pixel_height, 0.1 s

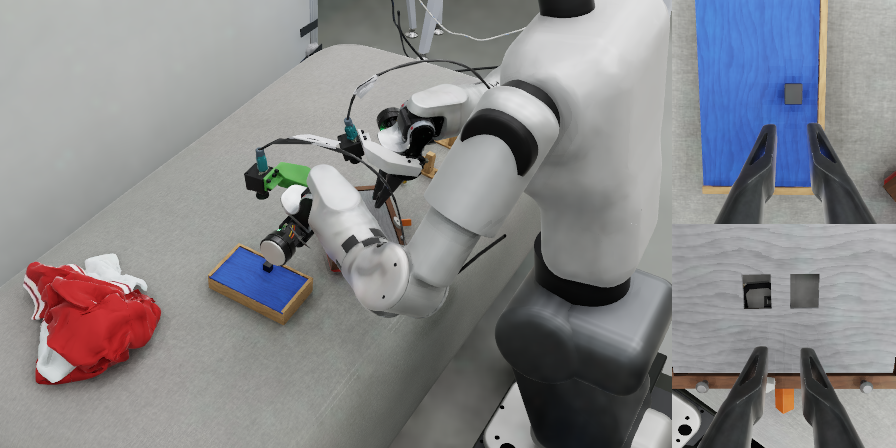R 66 828 1061, -34 94 2, -19 -9 98, 15. L -75 820 940, -44 85 30, 51 -4 86, 15. Camera 895, 0 64 77, 100 -1 0

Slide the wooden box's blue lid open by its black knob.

R372201058501499500499 L274251060501501500501
